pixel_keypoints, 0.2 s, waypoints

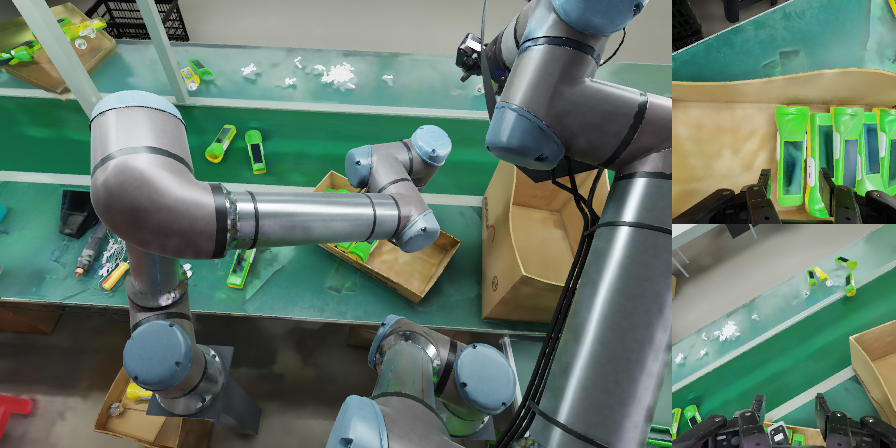R 247 -239 635, 3 -10 99, 84 55 3, 49. L 121 -10 963, -19 45 87, -80 -58 13, 47. Camera 936, 1 -57 -82

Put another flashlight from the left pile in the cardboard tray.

R675255500628275500659307500 L551435540528466532547483535
